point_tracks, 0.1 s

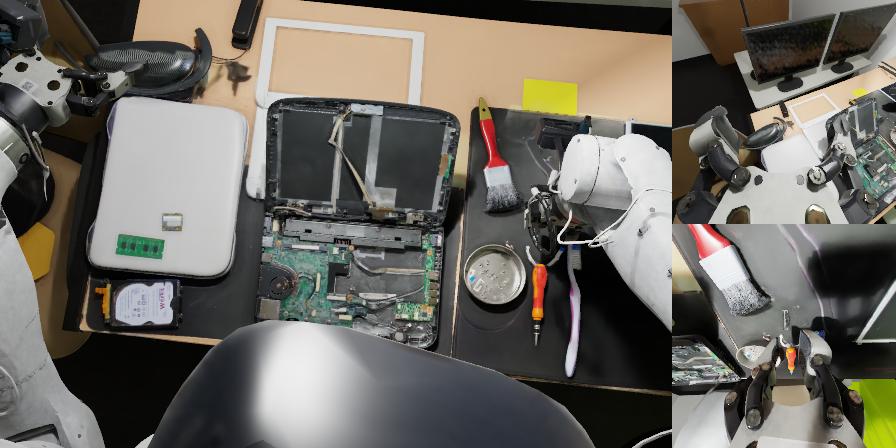R 309 -2 992, 0 20 98, 99 12 -2, 26. L -259 -207 735, 48 -77 43, 87 49 -10, 120. Camera 1024, 0 -21 -98
0: (576.0, 203.4, 0.875)
1: (531.7, 220.7, 0.993)
2: (563.1, 224.6, 0.992)
10: (21.1, 109.6, 0.683)
11: (150.9, 62.8, 0.728)
12: (43.1, 3.1, 0.742)

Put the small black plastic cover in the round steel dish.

0: (574.1, 202.2, 0.881)
1: (530.6, 219.5, 0.999)
2: (561.3, 223.5, 0.998)
